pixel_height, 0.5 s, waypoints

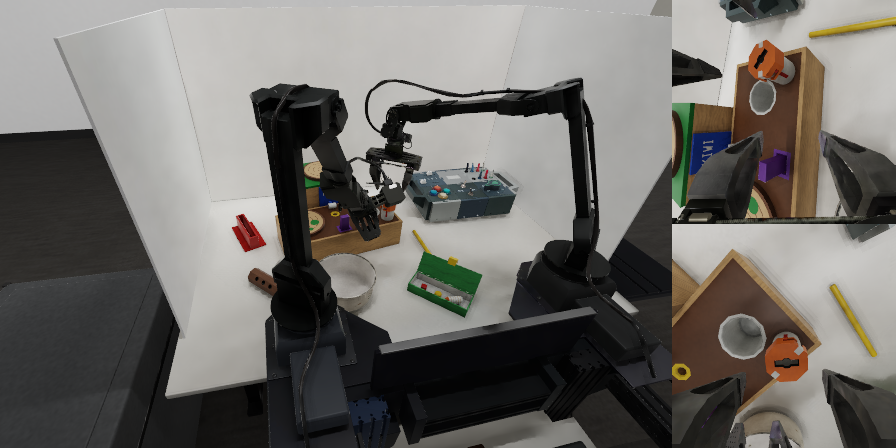R 157 475 823, -1 100 0, 92 1 -39, 64. L 83 522 734, 24 71 66, 34 58 -74, 60. Camera 664, 0 59 81, 100 0 0

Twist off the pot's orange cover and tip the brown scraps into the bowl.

R390188189500500500500 L374220135512469468501
